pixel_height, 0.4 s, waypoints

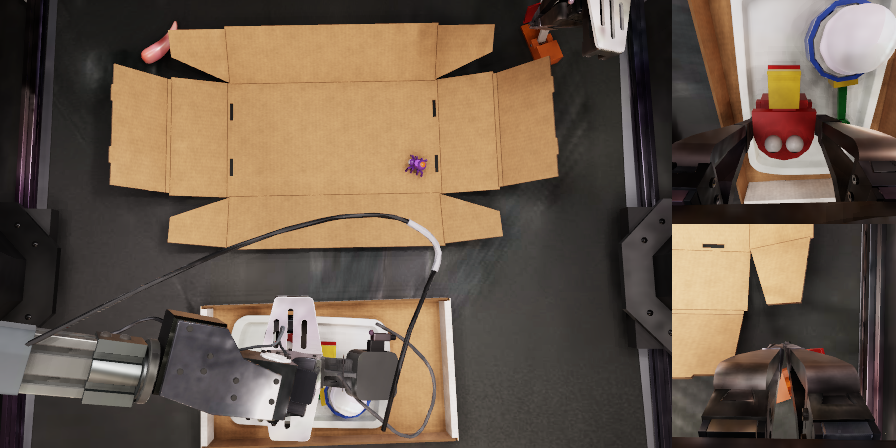R 255 623 328, -42 91 5, -3 -6 100, 0. L -49 669 -86, 0 100 0, -3 0 -100, 50. Camera 717, 0 99 12, 100 0 0

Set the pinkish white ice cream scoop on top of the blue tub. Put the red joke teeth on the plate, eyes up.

R538024094500500500500 L297352037500500500457
